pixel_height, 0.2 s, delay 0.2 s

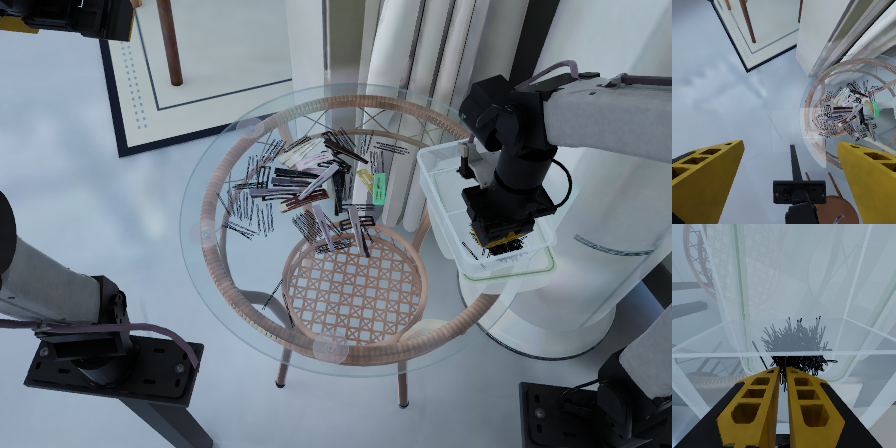R 221 649 403, 2 100 -3, 96 -1 27, 5. L -287 384 511, 8 89 46, 99 -1 -15, 94. Camera 695, 0 84 55, 100 0 0

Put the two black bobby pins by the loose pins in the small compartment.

R495234047501499501495 L073026311
